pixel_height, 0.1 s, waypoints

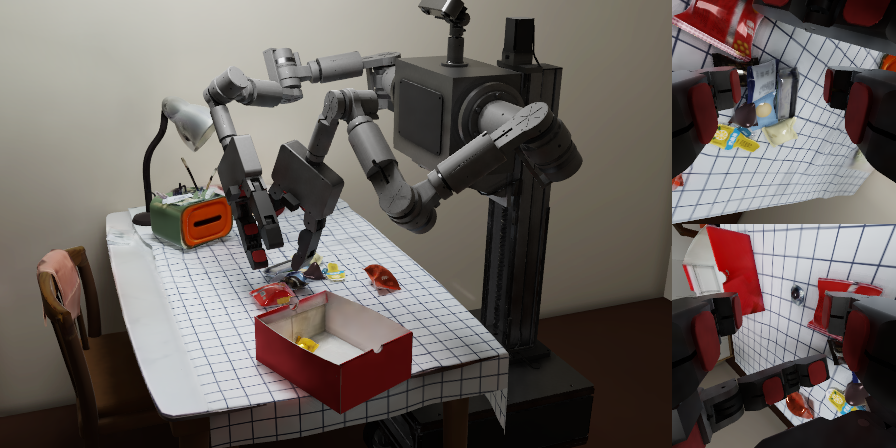R -168 717 1760, 33 74 -59, -35 68 65, 106. L -138 745 1871, -30 89 35, -66 -46 60, 106. Camera 851, 0 34 94, 100 0 0

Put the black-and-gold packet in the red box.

R267254132500499501500 L282249101499499500500
